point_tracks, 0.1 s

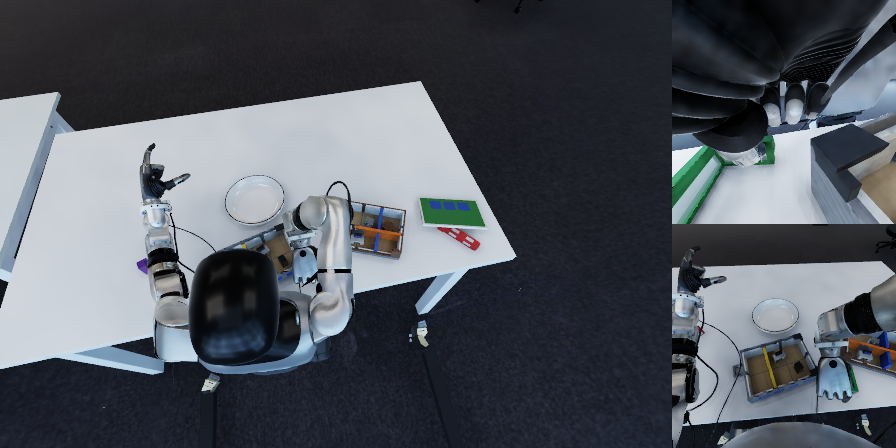R -40 141 843, 26 48 84, -9 -85 51, 7, tips -9 -87 129, -10 -106 128, 0 -81 80, 14 -82 76, 29 -85 72. L -429 -159 826, 60 -68 43, -71 -70 -12, 88, tips -18 37 135, -21 148 127, 0 80 79, 14 84 74, 31 84 74. Camera 831, 0 -50 -87
0: (305.6, 259.7, 0.742)
1: (321.3, 281.8, 0.836)
2: (320.6, 272.2, 0.850)
3: (-0.009, -0.087, 0.129)
4: (-0.010, -0.106, 0.128)
5: (0.000, -0.081, 0.080)
6: (0.014, -0.082, 0.076)
7: (0.029, -0.085, 0.072)
10: (131.3, 192.2, 0.775)
11: (155.5, 148.0, 0.820)
12: (187.3, 177.8, 0.833)
13: (-0.018, 0.037, 0.135)
14: (-0.021, 0.148, 0.127)
15: (0.000, 0.080, 0.079)
16: (0.014, 0.084, 0.074)
17: (0.031, 0.084, 0.074)

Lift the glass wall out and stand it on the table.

0: (306.0, 260.9, 0.746)
1: (321.3, 281.2, 0.842)
2: (320.7, 274.2, 0.852)
3: (-0.009, -0.086, 0.129)
10: (131.4, 192.3, 0.775)
11: (155.6, 148.0, 0.820)
12: (187.4, 177.9, 0.833)
